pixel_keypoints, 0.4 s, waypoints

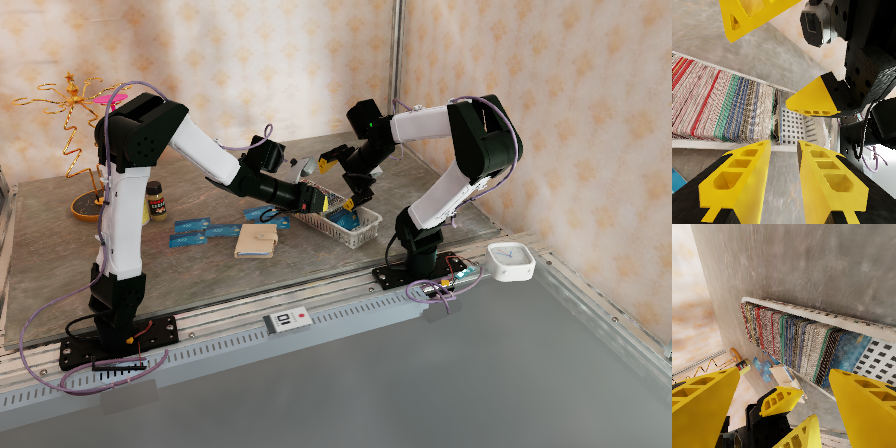R 0 -87 1254, -54 46 71, 55 83 -11, 90. L -38 -40 1216, 77 24 59, 61 -3 -79, 27. Camera 694, 0 -85 -53

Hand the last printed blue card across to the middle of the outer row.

R529404500486415500514476500 L444448506493463512482465507
